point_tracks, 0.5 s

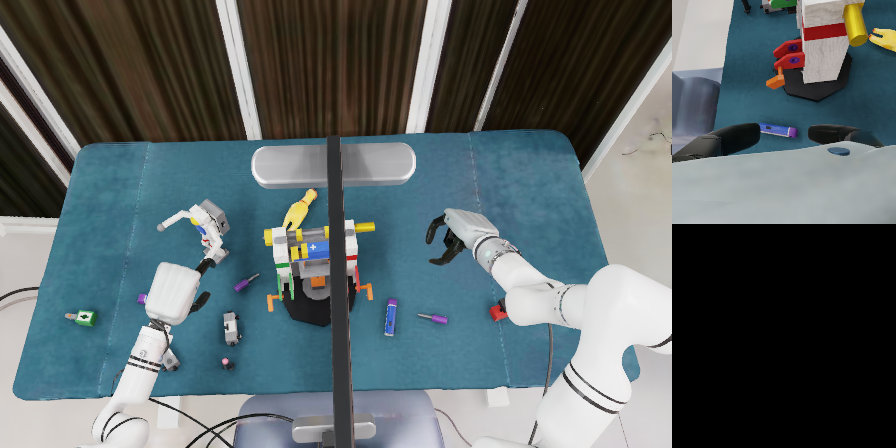R 189 54 1082, -67 46 59, -5 -81 58, 38, tips -10 95 124, -26 125 149, -24 69 86, -40 74 74, -55 78 62. L -255 113 1092, 38 -12 92, 24 -95 -22, 53, tips -11 87 130, 2 133 152, 10 72 83, 28 75 80, 45 79 71. Camera 1238, -1 -49 -87
0: (481.0, 223.4, 1.012)
1: (433.5, 263.6, 1.066)
2: (429.1, 238.9, 1.099)
3: (-0.010, 0.095, 0.124)
4: (-0.026, 0.125, 0.149)
5: (-0.024, 0.069, 0.086)
6: (-0.040, 0.074, 0.074)
7: (-0.055, 0.078, 0.062)
10: (168.9, 294.6, 0.982)
11: (212.1, 263.6, 1.084)
12: (205.4, 297.0, 1.100)
13: (-0.011, 0.087, 0.130)
14: (0.002, 0.133, 0.152)
15: (0.010, 0.072, 0.083)
16: (0.028, 0.075, 0.080)
17: (0.045, 0.079, 0.071)

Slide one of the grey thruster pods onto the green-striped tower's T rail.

0: (502.8, 241.4, 1.001)
1: (454.7, 282.7, 1.054)
2: (451.1, 255.6, 1.094)
10: (158.1, 309.5, 0.995)
11: (198.1, 283.3, 1.108)
12: (182.7, 319.4, 1.115)
14: (0.002, 0.134, 0.152)
